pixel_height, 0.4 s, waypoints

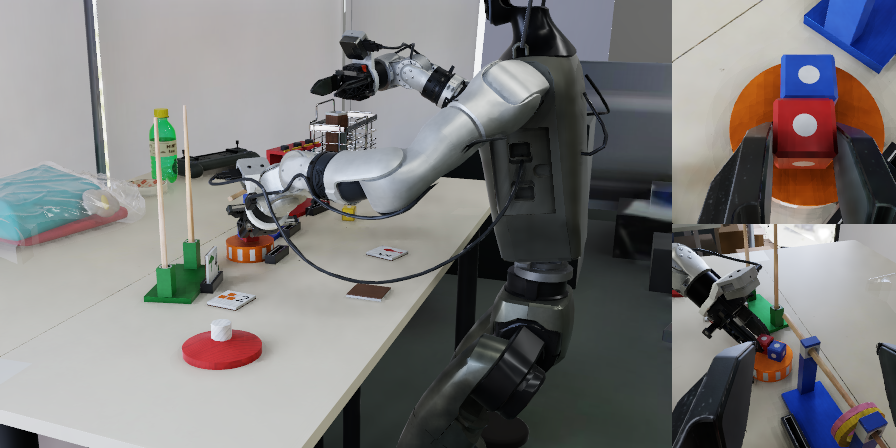R -15 163 1411, -68 15 -72, -73 -3 68, 53. L -133 355 1201, -34 59 74, 91 0 42, 24. Camera 400, 0 27 96, 100 0 0

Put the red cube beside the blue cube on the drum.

R327092236500500500501 L252233042499501500489
